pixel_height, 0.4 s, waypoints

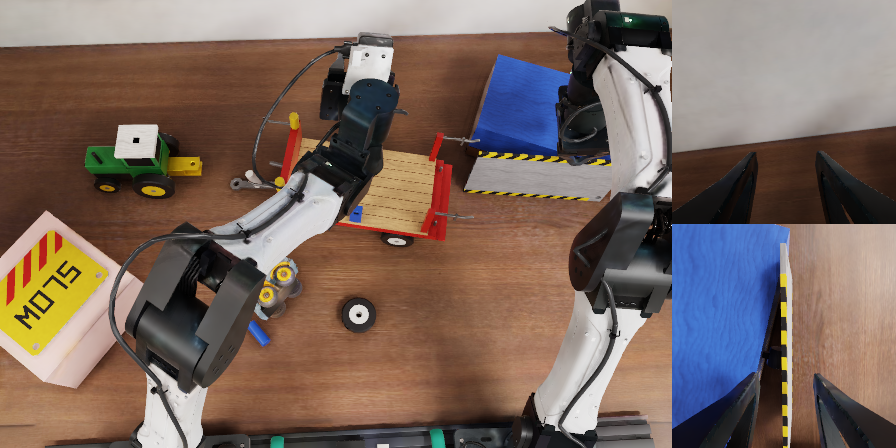R 364 740 410, 25 97 -2, -9 0 -100, 41. L 32 667 512, -2 19 98, 99 11 -1, 44. Camera 898, 0 93 36, 100 0 0

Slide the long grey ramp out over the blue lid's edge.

R574145158501500499499 L350047261505497497501
